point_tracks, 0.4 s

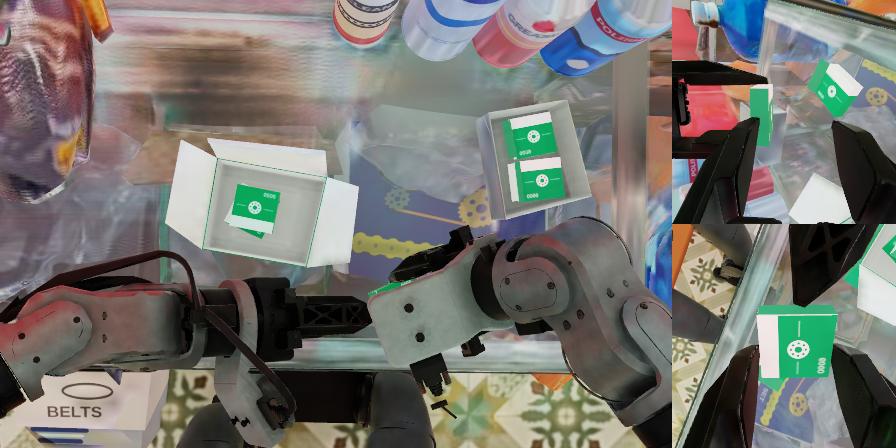R 59 62 605, -49 20 85, -33 -94 3, 37. L 11 75 611, 85 3 52, -52 17 84, 43. Camera 699, 5 -1 -100
0: (513.6, 280.8, 0.504)
1: (421.9, 334.9, 0.605)
2: (397.9, 267.6, 0.606)
10: (209.6, 322.7, 0.548)
11: (329.5, 319.0, 0.637)
12: (371.4, 314.0, 0.584)

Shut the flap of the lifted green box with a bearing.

0: (511.3, 279.4, 0.502)
1: (417.1, 328.0, 0.603)
2: (396.5, 273.4, 0.604)
10: (193.5, 331.2, 0.526)
11: (320.0, 325.3, 0.615)
12: (362.1, 319.7, 0.564)
